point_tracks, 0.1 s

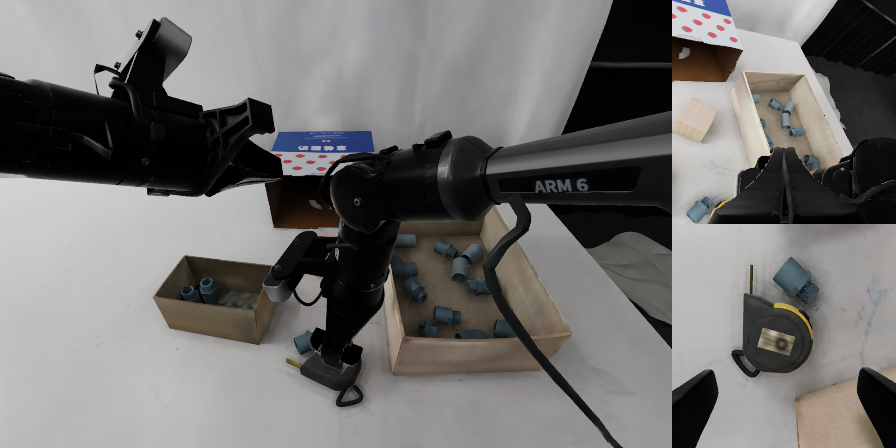R 15 136 447, -9 75 65, 35 -59 73, 95. L -67 -56 335, 63 0 77, 75 -22 -62, 0. Camera 482, -1 -77 -63
0: (360.0, 266.0, 0.369)
1: (331.8, 368.1, 0.405)
2: (361.1, 295.5, 0.489)
10: (132.6, 144.4, 0.242)
11: (273.8, 163.3, 0.329)
12: (260.9, 169.9, 0.341)

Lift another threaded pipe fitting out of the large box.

0: (347.1, 274.0, 0.375)
1: (318.5, 373.1, 0.411)
2: (356.0, 302.5, 0.493)
10: (124.3, 137.8, 0.234)
11: (273.1, 158.1, 0.318)
12: (260.2, 165.6, 0.331)
